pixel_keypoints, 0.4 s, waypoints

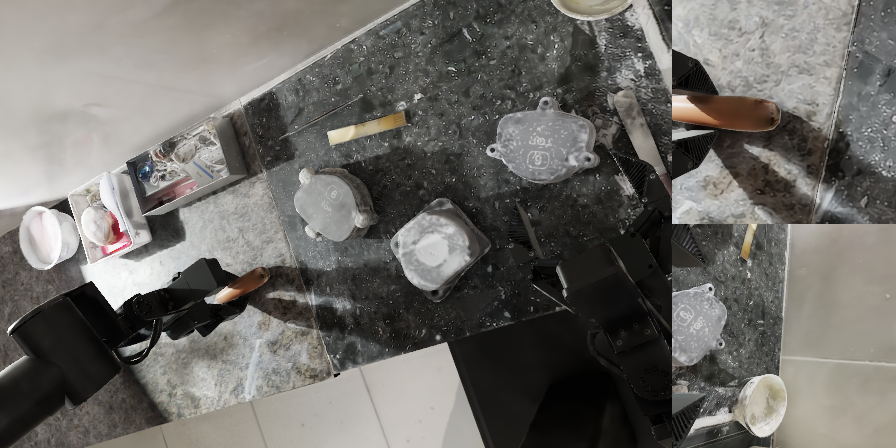R 238 -54 647, -13 -78 62, 78 -46 -42, 103. L -170 114 1035, 46 -8 89, 49 85 -18, 32. Camera 851, -46 7 -89

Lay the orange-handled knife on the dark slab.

L351625486404616488395592486
